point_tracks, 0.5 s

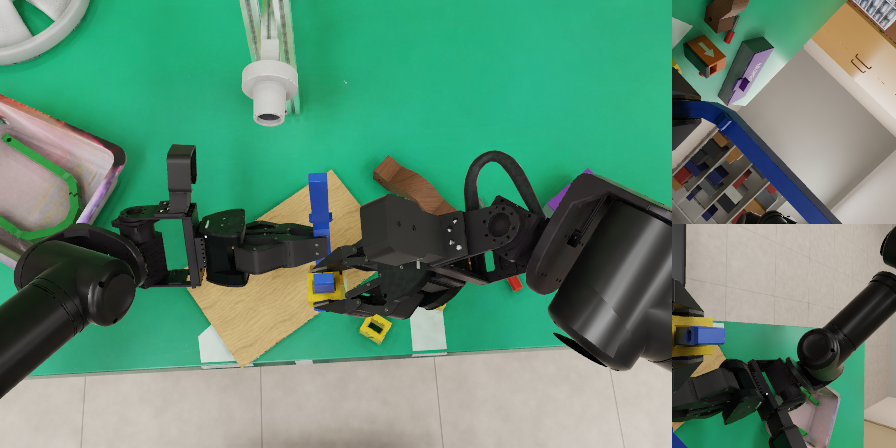R -7 67 721, -77 26 58, -7 -94 33, 30. L -23 24 858, 100 -5 2, 4 44 -90, 12. Camera 978, 0 -33 -94
0: (426.9, 262.3, 0.652)
1: (331.1, 311.5, 0.713)
2: (328.0, 265.3, 0.729)
10: (221.1, 248.8, 0.856)
11: (317.8, 249.7, 0.844)
12: (317.3, 237.7, 0.873)

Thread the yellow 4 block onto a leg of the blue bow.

0: (421.4, 277.8, 0.701)
1: (332.1, 317.2, 0.764)
2: (330.0, 285.4, 0.777)
10: (221.6, 248.8, 0.855)
11: (318.2, 247.5, 0.849)
12: (317.9, 240.0, 0.867)
